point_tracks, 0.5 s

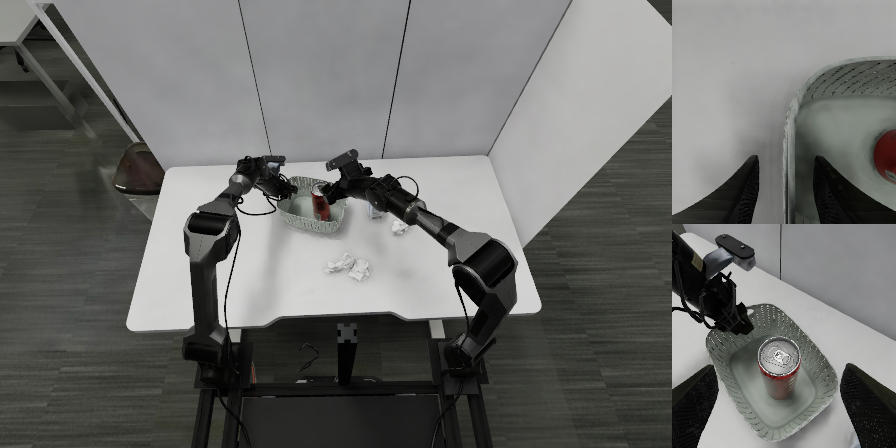R -5 -116 949, -50 -22 84, 78 -55 32, 80. L -170 -96 1150, 23 24 94, 95 14 -27, 35. Camera 1007, -1 -52 -86
0: (359.0, 186.7, 0.849)
1: (319.4, 190.2, 0.933)
2: (348.4, 171.3, 0.965)
10: (268.2, 181.3, 1.037)
11: (291.3, 195.5, 1.143)
12: (275.9, 193.6, 1.158)

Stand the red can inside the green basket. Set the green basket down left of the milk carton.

0: (359.0, 186.7, 0.849)
1: (319.4, 190.2, 0.933)
2: (348.4, 171.2, 0.965)
10: (256.8, 171.3, 0.964)
11: (282.6, 187.6, 1.069)
12: (266.3, 185.7, 1.084)
